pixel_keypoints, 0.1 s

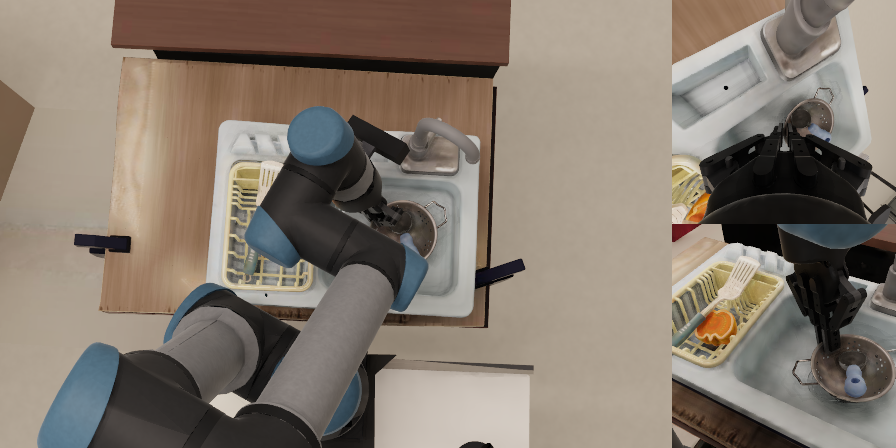R 58 -13 1488, 28 33 90, 78 47 -41, 7. Camera 1539, 1 -15 -99

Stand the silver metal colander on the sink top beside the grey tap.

R517438492533477492544487493
